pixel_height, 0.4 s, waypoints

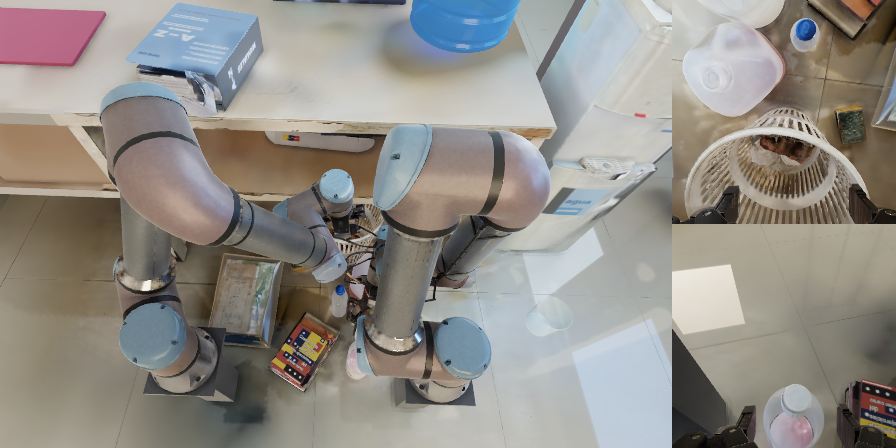R 105 1055 296, -17 79 -60, -96 0 27, 67. L 30 968 618, 5 95 30, -99 9 -9, 87. Camera 1362, 2 85 53, 100 -2 0

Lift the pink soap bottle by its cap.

R363348275501500500499 L340221395500499500501
